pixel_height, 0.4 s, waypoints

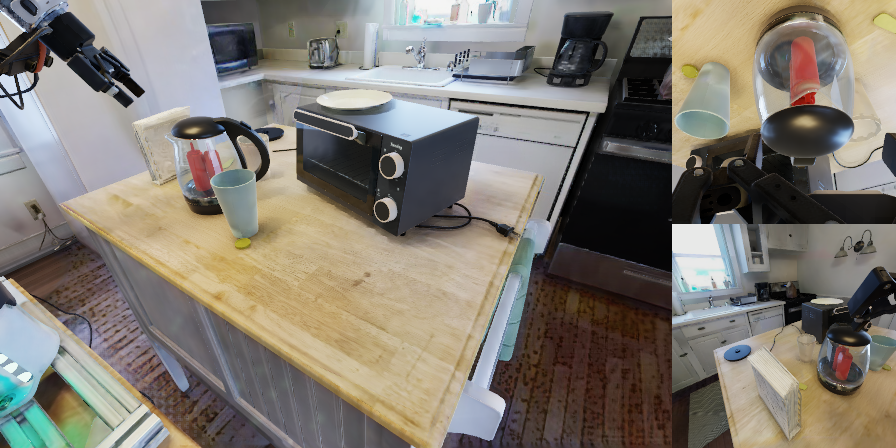R -414 143 704, 53 84 13, -22 -1 97, 88. Camera 399, -2 55 83, 100 4 0

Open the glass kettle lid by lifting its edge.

R153127198499500500501
